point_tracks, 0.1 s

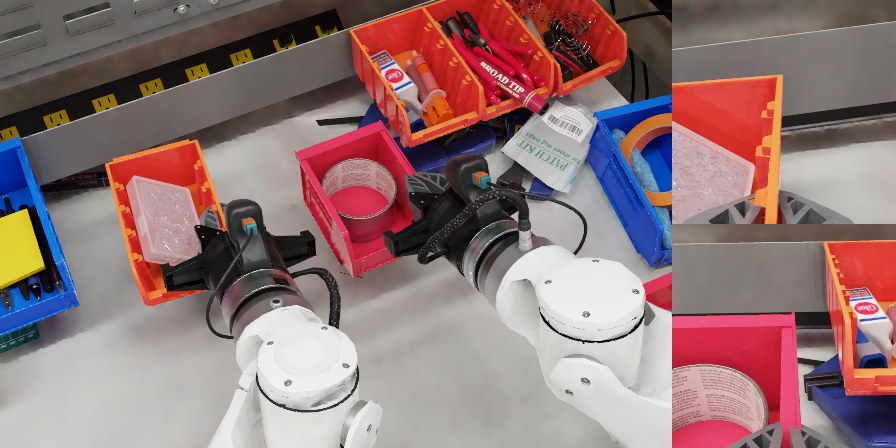R 82 -42 882, -41 -47 79, 90 -35 26, 2. L -123 -9 870, -35 -51 78, 94 -21 28, 3. Camera 845, 0 -57 -82
0: (474.8, 239.3, 0.788)
1: (404.4, 188.0, 0.879)
2: (423.1, 180.9, 0.885)
10: (248.3, 280.4, 0.776)
11: (228.1, 212.7, 0.873)
12: (207.0, 217.3, 0.867)

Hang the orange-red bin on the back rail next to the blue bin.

0: (446.5, 222.7, 0.801)
1: (380.8, 173.6, 0.893)
2: (397.3, 167.5, 0.898)
10: (237.9, 270.7, 0.777)
11: (210.3, 205.5, 0.872)
12: (191.7, 210.5, 0.865)
